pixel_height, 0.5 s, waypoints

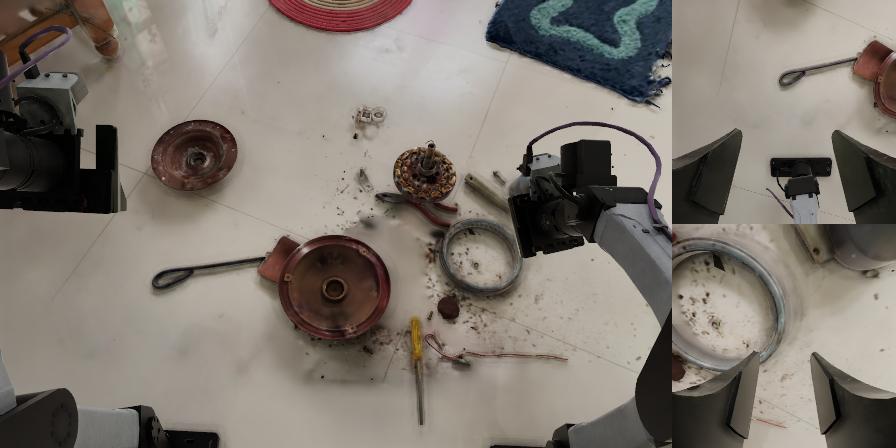R 329 782 369, -9 92 39, 98 0 22, 48. L -329 542 324, 3 86 50, 100 0 -6, 87. Camera 850, -1 88 47, 100 1 0

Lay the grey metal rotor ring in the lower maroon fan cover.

R515247017499497500499
